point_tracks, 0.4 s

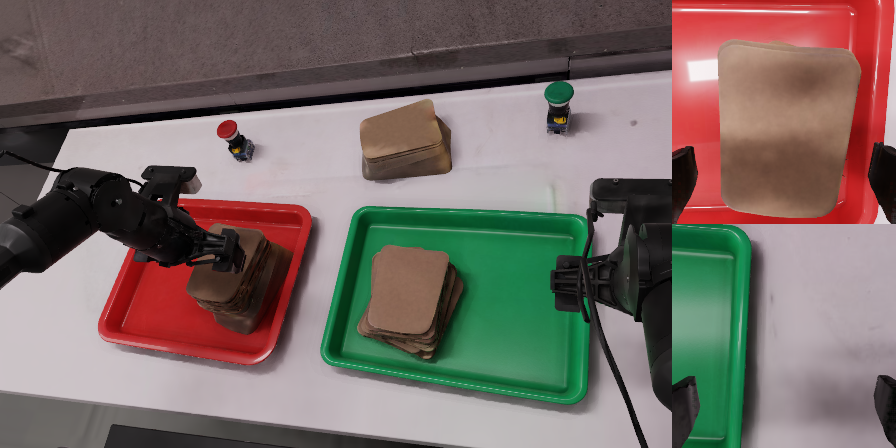R 302 61 564, 36 14 92, 93 1 -36, 99. L -177 46 774, 35 33 88, 92 6 -39, 99. Camera 716, -31 -48 -82
0: (658.1, 280.0, 0.453)
1: (572.9, 282.6, 0.585)
2: (707.4, 288.5, 0.542)
10: (151.9, 229.3, 0.668)
11: (244.6, 261.0, 0.751)
12: (172.2, 253.6, 0.797)

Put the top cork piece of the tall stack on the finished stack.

0: (658.1, 280.1, 0.453)
1: (572.8, 282.8, 0.585)
2: (707.8, 288.6, 0.542)
10: (154.7, 230.1, 0.673)
11: (246.7, 262.5, 0.754)
12: (174.8, 253.8, 0.801)
